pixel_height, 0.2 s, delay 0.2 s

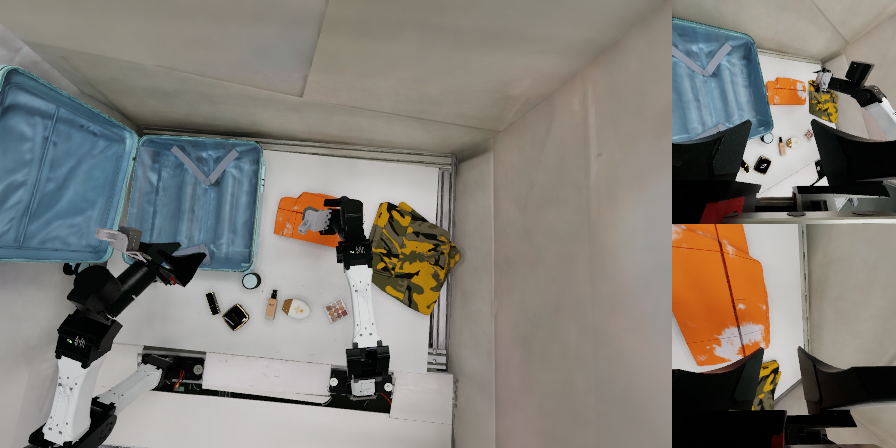R 23 1012 220, -35 70 62, 19 -60 78, 55. L -349 800 69, 51 42 75, 83 -47 -30, 95. Camera 1170, 1 99 16, 100 -1 0

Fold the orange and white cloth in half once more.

R339230207505499503515 L186251370500500500500
